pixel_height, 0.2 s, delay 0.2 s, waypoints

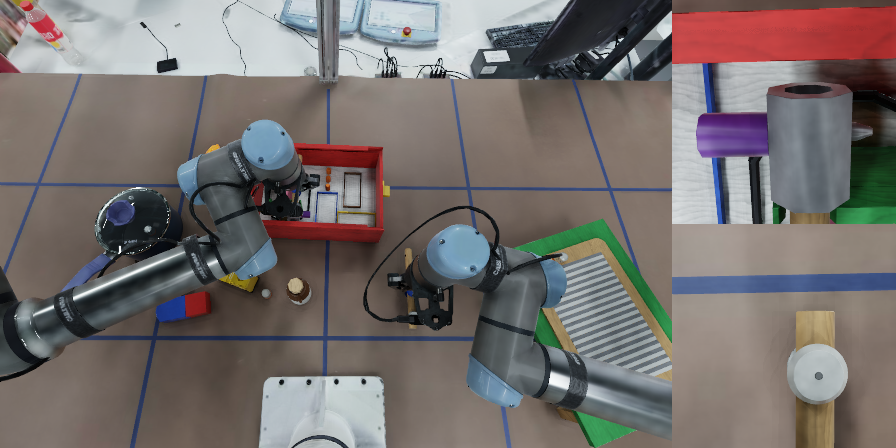R 184 741 127, 0 100 0, -100 0 2, 23. L -92 720 378, 4 96 27, -100 2 7, 23. Camera 788, 1 93 36, 100 -1 0

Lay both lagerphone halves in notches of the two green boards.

R410287047500499500477 L297188064500501501477
